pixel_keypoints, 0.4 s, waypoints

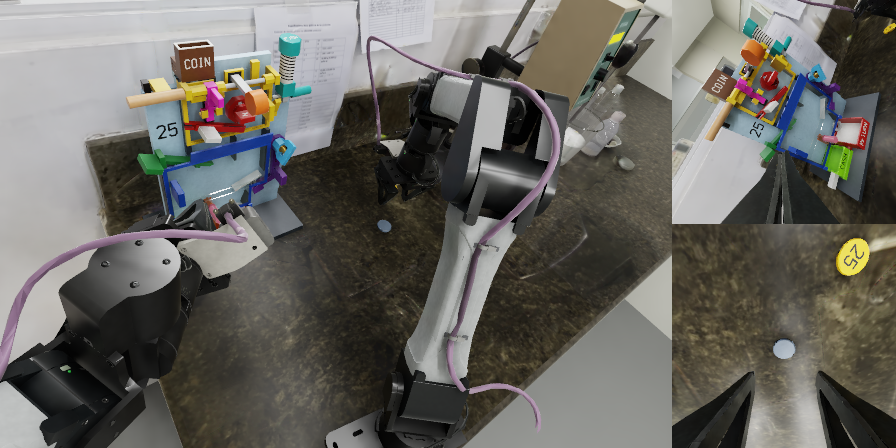R 118 -54 775, -22 60 77, 91 -15 38, 50. L -164 -17 450, 0 -67 74, 40 68 62, 0. Camera 597, 20 -64 -74

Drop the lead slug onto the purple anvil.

R576412520541482511572473514 L330600500368488500358470500
